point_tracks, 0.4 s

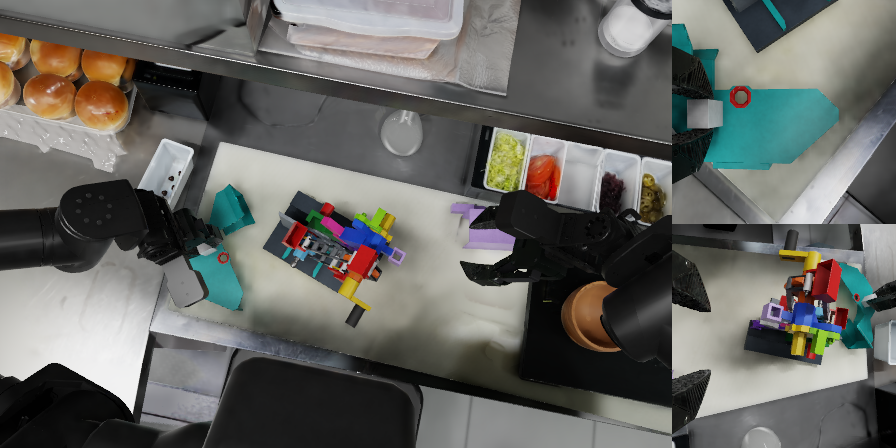R 205 33 845, -49 4 87, 31 -93 22, 55. L -247 43 1034, 11 18 98, -90 44 2, 26. Camera 1110, 0 -24 -97
0: (531.1, 245.2, 0.741)
1: (462.5, 268.6, 0.837)
2: (475.0, 223.0, 0.853)
10: (180.3, 236.6, 0.917)
11: (194.4, 252.2, 1.034)
12: (216.0, 241.4, 1.033)

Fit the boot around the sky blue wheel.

0: (531.1, 245.1, 0.741)
1: (462.4, 268.9, 0.837)
2: (475.0, 222.6, 0.853)
10: (174.1, 231.4, 0.881)
11: (193.1, 246.2, 0.999)
12: (208.4, 238.5, 0.998)
